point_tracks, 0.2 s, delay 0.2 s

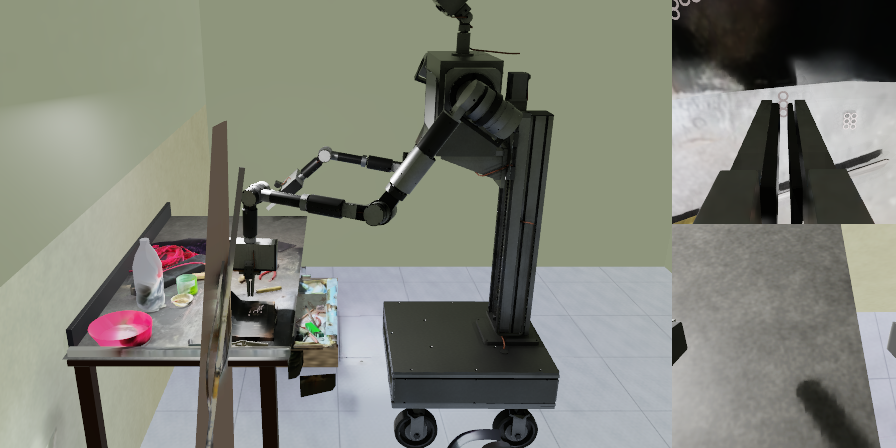R -260 -82 2580, -74 63 24, 1 -34 94, 82. L -251 199 1898, -4 93 36, -100 -4 -2, 3. Base. Camera 881, 0 -94 -34
0: (292.7, 184.1, 2.552)
1: (269.5, 207.5, 2.532)
2: (272.2, 199.5, 2.628)
10: (250.3, 254.4, 1.855)
11: (246.8, 291.6, 1.898)
12: (254.5, 291.9, 1.898)
base: (0.000, 0.000, 0.000)

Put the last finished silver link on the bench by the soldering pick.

10: (249.2, 252.8, 1.870)
11: (245.9, 289.8, 1.913)
12: (252.9, 290.0, 1.913)
